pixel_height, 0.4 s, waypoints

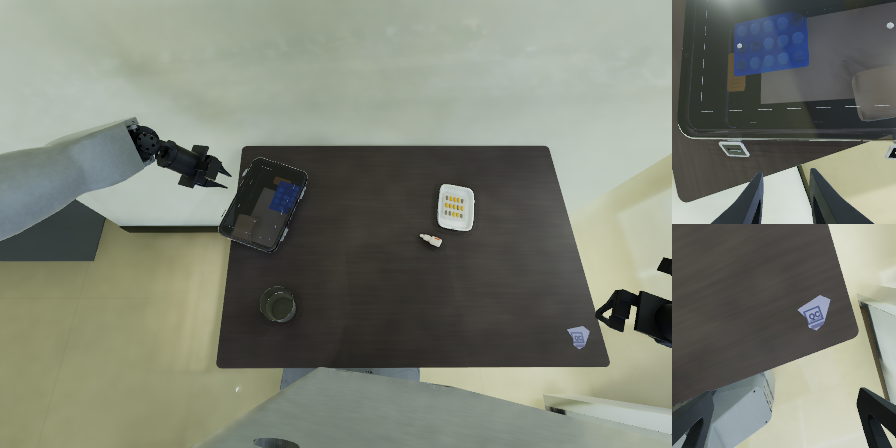R 527 621 55, 3 100 8, 92 0 -38, 89. L -279 736 412, 58 82 2, -33 26 -91, 29. Base. Head 8 69. Camera 826, 0 93 37, 100 0 0

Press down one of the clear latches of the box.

R628323205500500500500 L225179089489486499486 B500500500
